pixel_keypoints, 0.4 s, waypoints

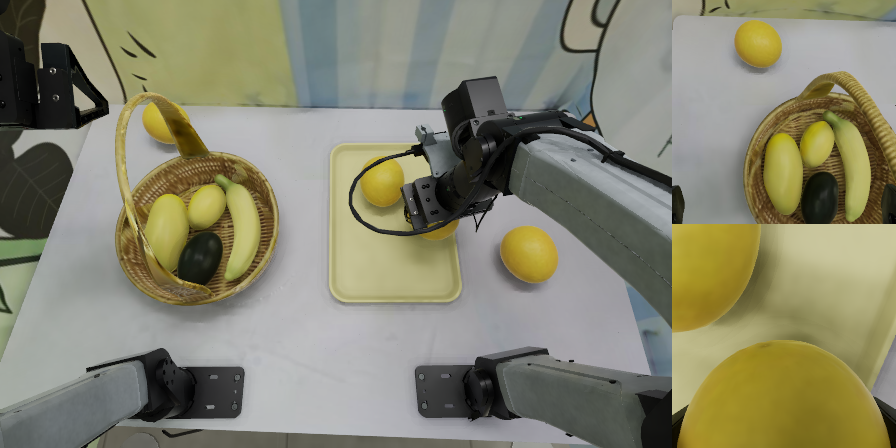R 154 -24 564, -12 21 97, 96 -24 17, 76. L -287 -118 342, 2 -12 99, 100 -1 -2, 98. Camera 577, -1 -38 -92

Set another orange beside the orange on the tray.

R629442500569489501618467499 L100262499273321499153325500
